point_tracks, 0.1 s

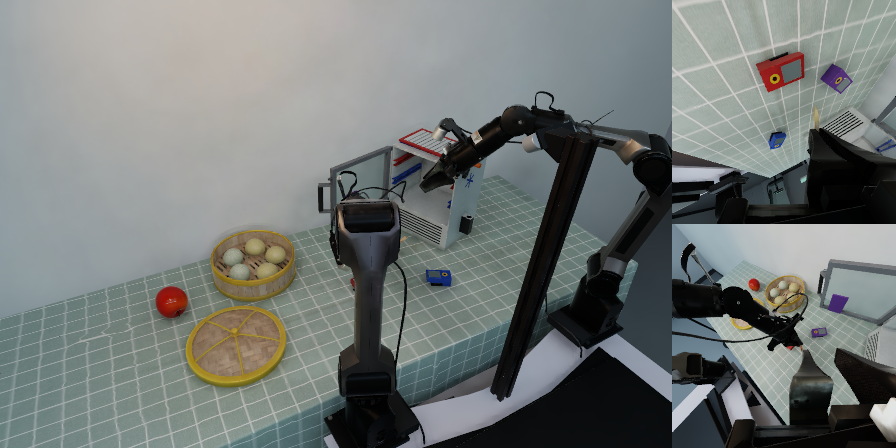R 204 -95 1055, -71 52 48, 31 -38 87, 36. L 104 70 1165, 32 43 84, -25 -82 52, 6. Camera 841, 0 -82 -58
0: (473.5, 149.1, 0.998)
1: (426.0, 185.1, 1.031)
2: (429.6, 177.5, 1.080)
10: (365.3, 232.1, 1.064)
11: (376.9, 248.1, 1.172)
12: (380.0, 257.1, 1.159)

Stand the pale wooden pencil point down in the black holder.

0: (473.5, 149.2, 0.998)
1: (426.0, 185.2, 1.031)
2: (429.6, 177.6, 1.080)
10: (370.5, 223.0, 1.045)
11: (384.3, 235.6, 1.154)
12: (388.3, 242.0, 1.145)
